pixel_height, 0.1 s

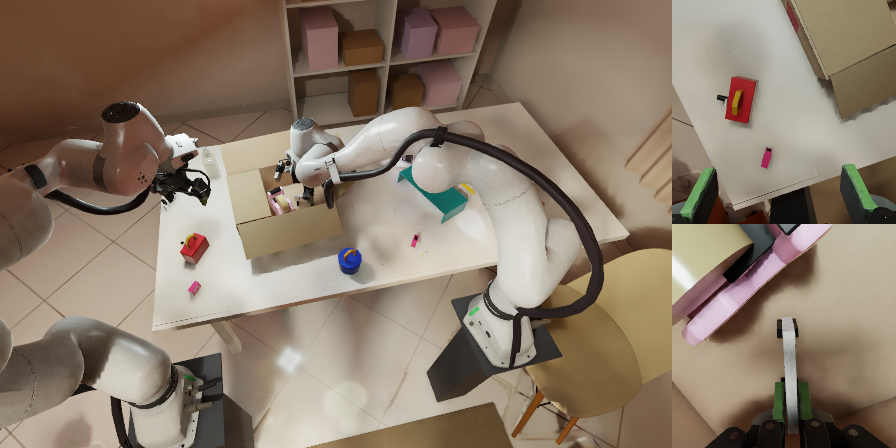R -95 1037 867, 0 100 -1, 11 1 99, 7. L -404 769 634, 1 99 17, 99 1 -12, 85. Camera 1084, 0 81 59, 100 0 0

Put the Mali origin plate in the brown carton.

R310199047500500500493 L189201315
